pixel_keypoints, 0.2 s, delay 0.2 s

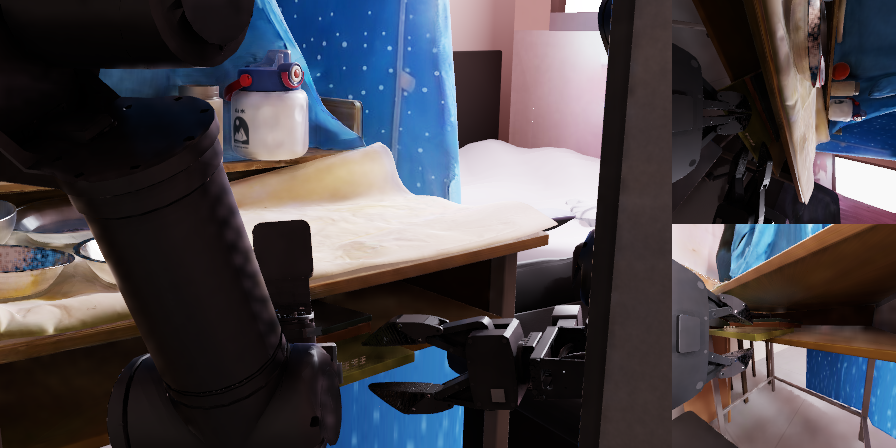R 41 154 918, -90 8 42, 16 97 16, 46. L -44 144 850, -4 9 100, 100 -6 4, 0. Camera 363, 0 -97 -23

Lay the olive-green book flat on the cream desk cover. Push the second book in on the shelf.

R631711496521673492528750492 L469718518478702515459704515
